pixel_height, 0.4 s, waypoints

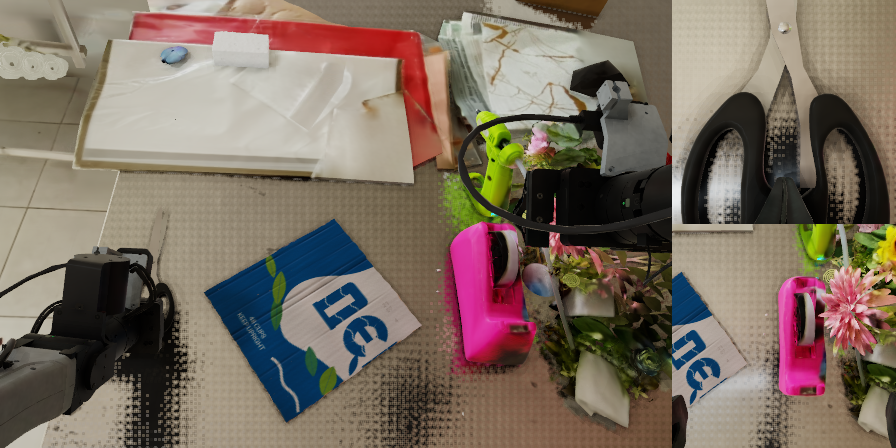R 273 399 273, -1 88 48, 100 1 1, 98. L -217 700 274, -1 83 56, 100 0 2, 0. Camera 714, 8 84 53, 100 -9 0

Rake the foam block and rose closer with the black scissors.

R568217316 L129275091501501500500
